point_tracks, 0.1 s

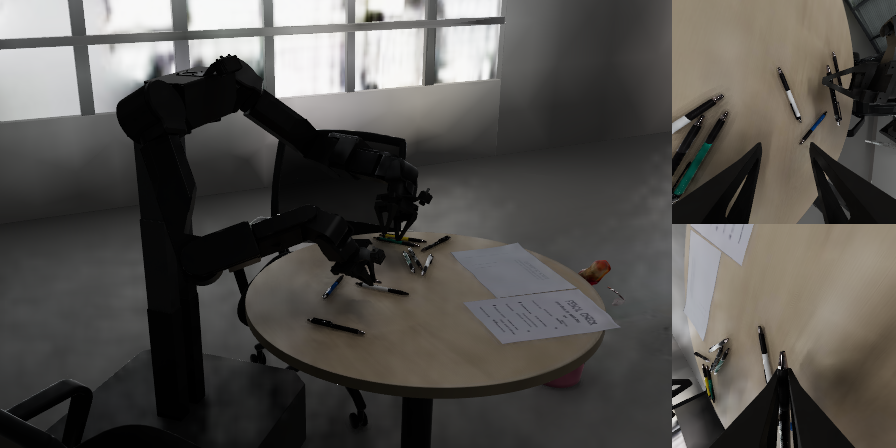R 81 134 1787, 55 69 48, -51 73 -46, 9. L 143 23 1935, -19 93 -30, -68 -35 -64, 53. Camera 797, 0 -94 -34
0: (342.8, 246.4, 1.730)
1: (373.3, 275.8, 1.794)
2: (367.4, 285.1, 1.781)
10: (399.8, 190.0, 1.970)
11: (382.7, 228.2, 1.911)
12: (400.9, 237.9, 1.958)

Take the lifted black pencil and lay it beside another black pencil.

0: (342.8, 248.2, 1.706)
1: (372.0, 281.8, 1.764)
2: (367.0, 289.0, 1.751)
10: (405.7, 190.9, 1.986)
11: (388.7, 231.2, 1.939)
12: (408.2, 238.5, 1.985)
